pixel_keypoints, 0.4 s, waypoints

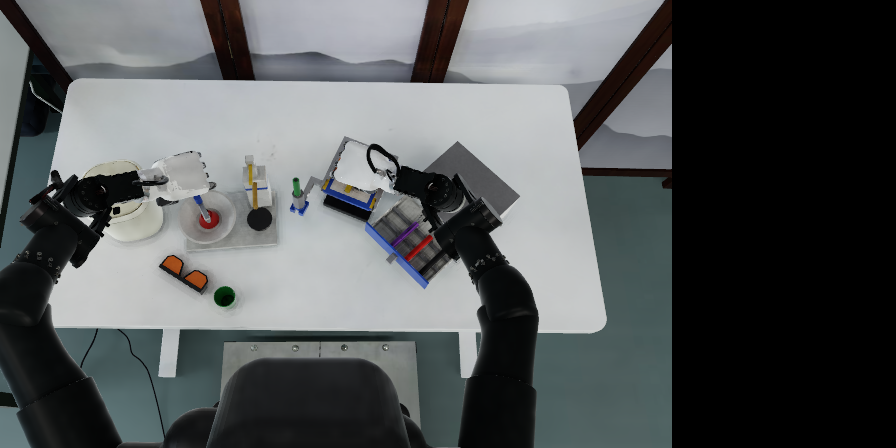R 30 -82 1148, -24 42 87, -90 -44 -4, 11, tips -54 130 174, -62 167 193, -61 125 142, -81 131 131, -100 135 121. L -289 -60 1113, -1 36 93, 92 -37 15, 63, tips 43 97 194, 49 185 206, 49 121 147, 71 121 140, 92 120 134. Camera 1165, 1 -36 -93

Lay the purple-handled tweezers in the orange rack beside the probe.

R532395501525450502506435501t500498501i500506501m500500500 L342415500378444500336468500t500500500i500500500
